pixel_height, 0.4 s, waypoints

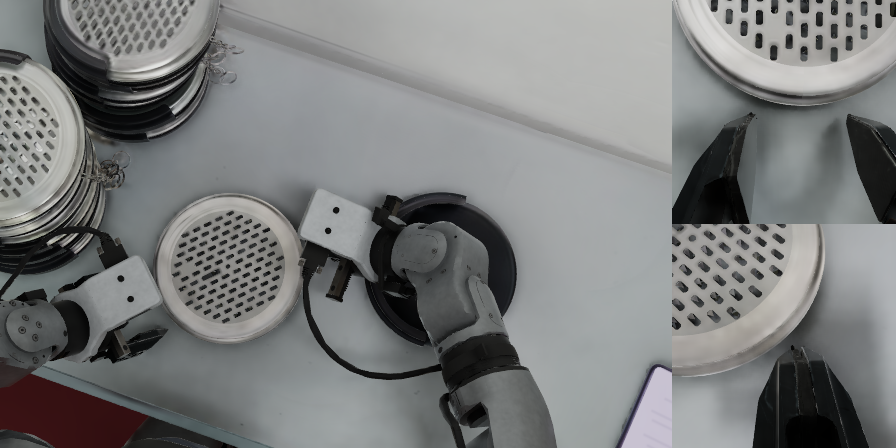R -20 981 158, -66 71 23, 35 3 94, 0. L -184 972 89, 50 83 25, 46 -1 -89, 50. Camera 991, 0 98 17, 100 0 0

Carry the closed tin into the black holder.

R312236011502499500500 L146307015500501501500
